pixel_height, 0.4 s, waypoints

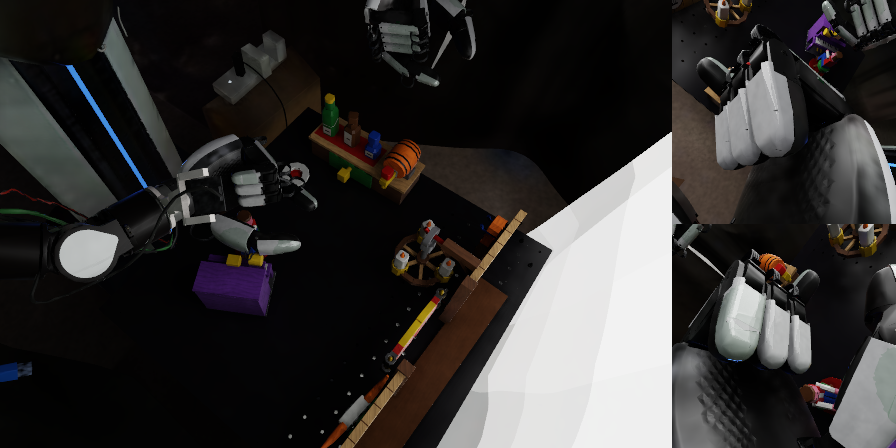R -46 497 275, 77 58 -27, -33 -2 -95, 40, tips 38 105 71, 40 39 77, 24 75 5, 40 72 -8, 55 71 -20. L 154 448 491, 63 54 -56, -77 35 -53, 39, tips 17 -104 82, 17 -40 84, 14 -73 18, 31 -74 7, 48 -74 -3. Camera 665, 0 88 48, 100 0 0

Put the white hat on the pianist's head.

R290169148504481514515t500503500i500497501 L449064217500500500505t500501500m500500500
